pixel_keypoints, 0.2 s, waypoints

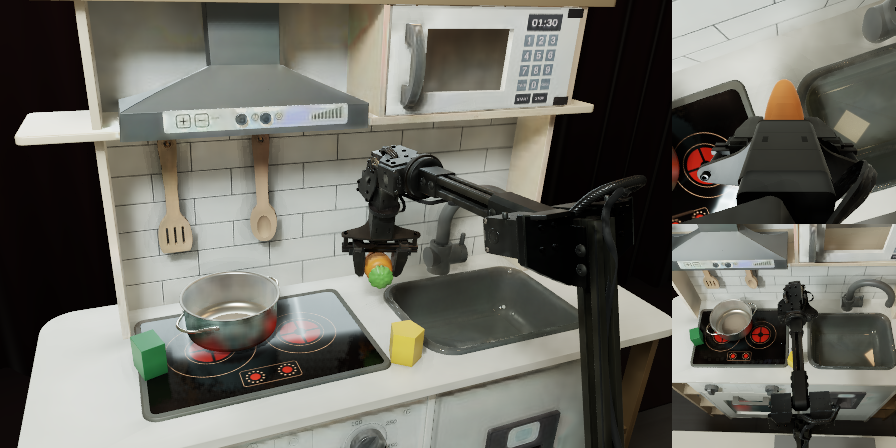R 56 54 751, -3 79 61, 100 0 5, 37. Camera 407, 2 -92 -39

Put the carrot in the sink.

R552450501535561502550561500
